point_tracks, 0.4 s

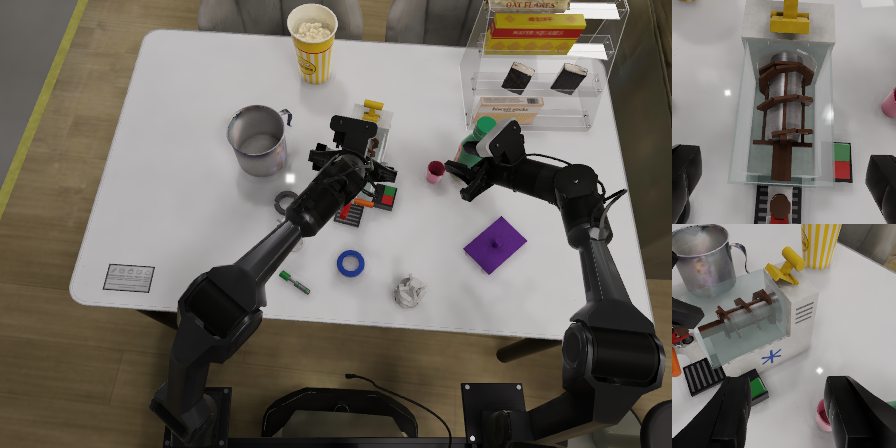R 232 -122 849, -62 -34 71, 69 -67 28, 38. L 40 -122 894, 16 -28 94, 96 25 -9, 89. Camera 978, 1 -38 -92
0: (520.3, 175.3, 0.764)
1: (452.0, 168.0, 0.841)
2: (471.2, 148.3, 0.857)
10: (348.0, 172.1, 0.781)
11: (383.7, 168.0, 0.889)
12: (329.7, 154.5, 0.899)

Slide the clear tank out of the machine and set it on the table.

0: (520.3, 175.4, 0.764)
1: (451.9, 168.1, 0.841)
2: (471.2, 148.2, 0.857)
10: (350.7, 178.1, 0.831)
11: (384.6, 173.2, 0.939)
12: (333.2, 160.4, 0.949)
